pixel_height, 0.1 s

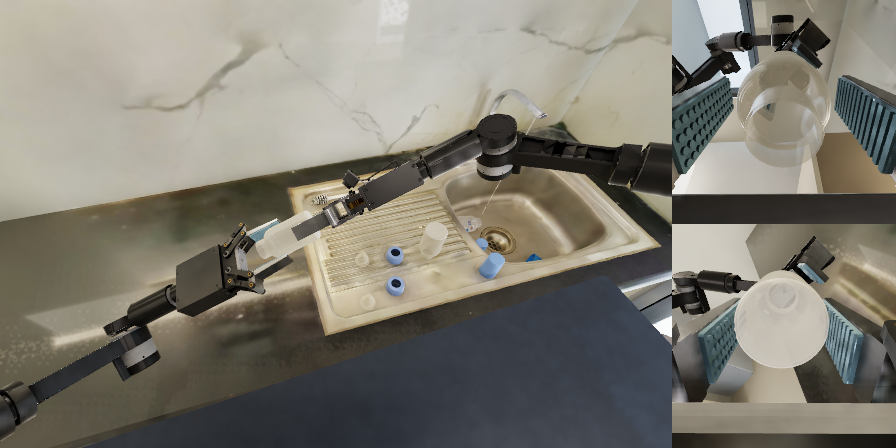R -54 439 327, -89 37 -28, 8 71 70, 51. L -94 459 314, 88 -37 28, -30 0 95, 68. Base. Head -17 53. Camera 709, 0 79 61, 100 0 0

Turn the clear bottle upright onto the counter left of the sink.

R304229270500500500494 L282241250500500500489 B500500500 E501500
